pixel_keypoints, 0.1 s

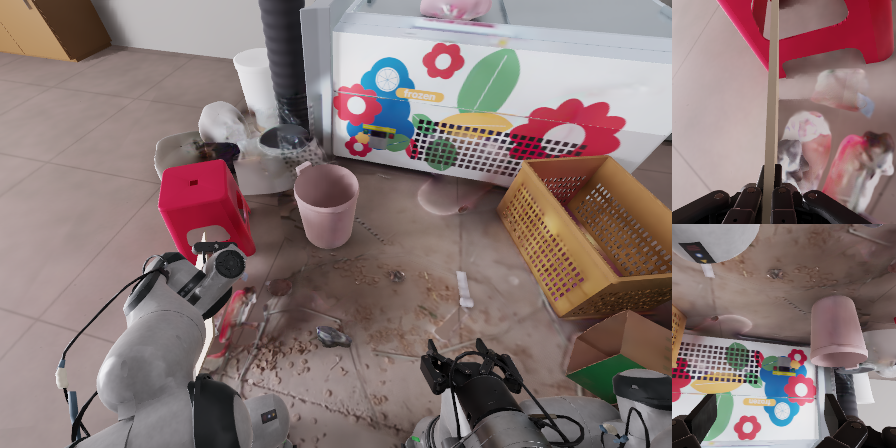R 226 226 562, 0 -31 95, -100 1 0, 89. L -421 186 961, -51 26 82, 85 3 52, 7. Camera 1117, 0 -64 -77

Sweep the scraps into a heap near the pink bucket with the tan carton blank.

L396572512391580508386581513
